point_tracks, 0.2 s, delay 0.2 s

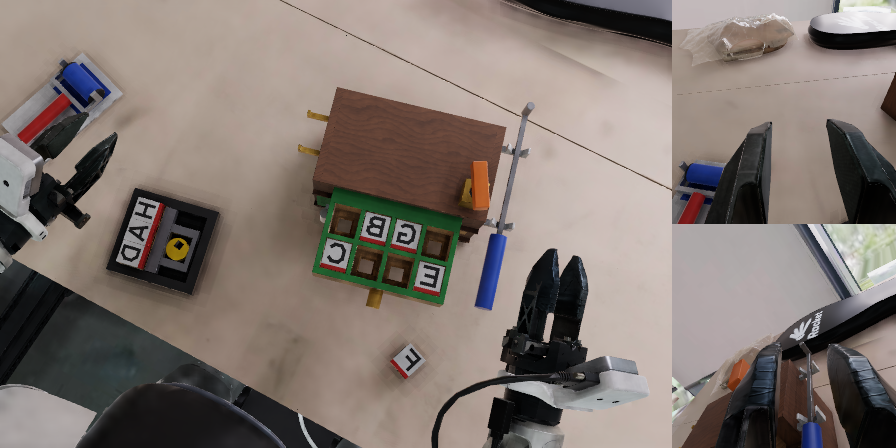R 191 37 664, 22 -97 6, 81 22 54, 28. L -225 -84 722, 57 -74 36, 81 57 -12, 30. Camera 832, 0 -19 -98
0: (531.2, 406.7, 0.656)
1: (541.7, 262.2, 0.651)
2: (578.5, 272.9, 0.677)
10: (-1.0, 229.5, 0.679)
11: (113.8, 148.3, 0.719)
12: (71.8, 118.4, 0.725)

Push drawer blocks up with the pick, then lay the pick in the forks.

0: (513.1, 415.9, 0.650)
1: (510.2, 269.5, 0.668)
2: (557.0, 282.5, 0.682)
10: (-0.9, 229.5, 0.679)
11: (114.1, 148.4, 0.719)
12: (71.8, 118.3, 0.725)
